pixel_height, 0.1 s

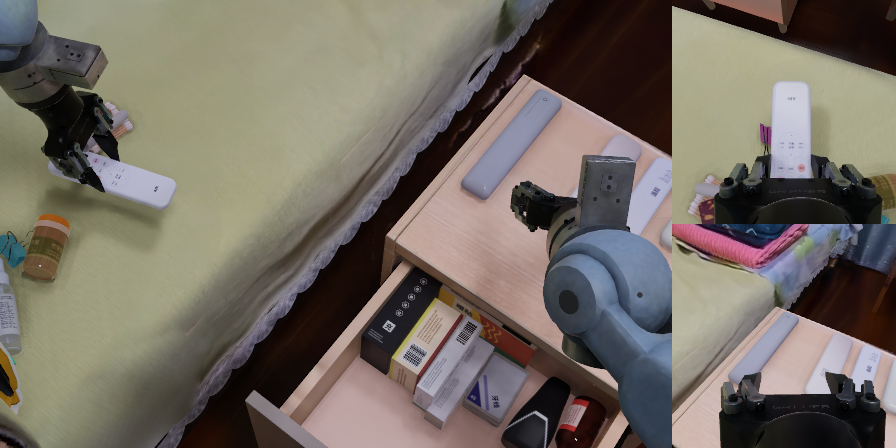R 251 798 508, 12 66 74, 99 -4 -13, 71. L -290 897 593, 17 99 0, -31 5 -95, 43. Camera 958, 0 87 50, 100 0 0

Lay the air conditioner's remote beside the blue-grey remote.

R533183161502490499501 L112167072501504500457
